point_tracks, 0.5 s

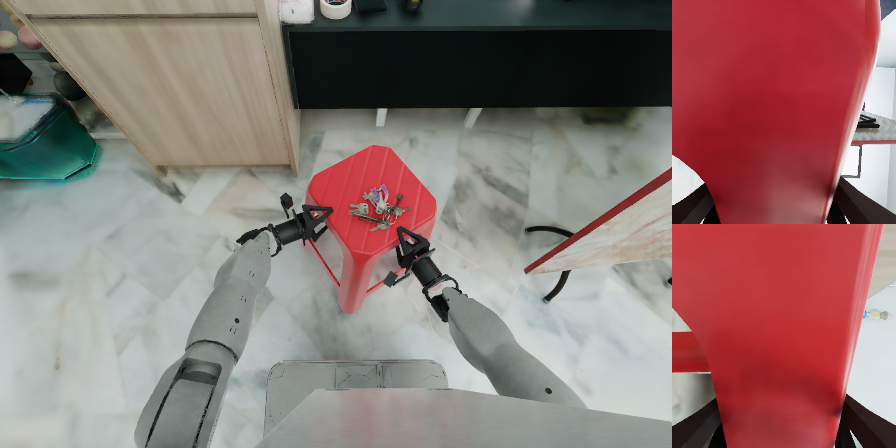R 167 29 874, -51 -78 37, 1 -44 -90, 56. L -19 -21 895, 91 -37 19, 2 -43 -90, 56. Base. Camera 817, 0 -40 -91
0: (427.3, 272.9, 0.830)
1: (397.0, 240.6, 0.908)
2: (402.3, 228.9, 0.840)
10: (287.1, 232.8, 0.872)
11: (328.8, 209.6, 0.860)
12: (328.9, 222.4, 0.929)
base: (0.000, 0.000, 0.000)

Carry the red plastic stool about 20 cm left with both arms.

0: (403.4, 272.8, 0.829)
1: (376.0, 237.5, 0.889)
2: (377.6, 232.1, 0.857)
10: (264.2, 233.0, 0.871)
11: (306.2, 213.3, 0.878)
12: (307.0, 219.2, 0.910)
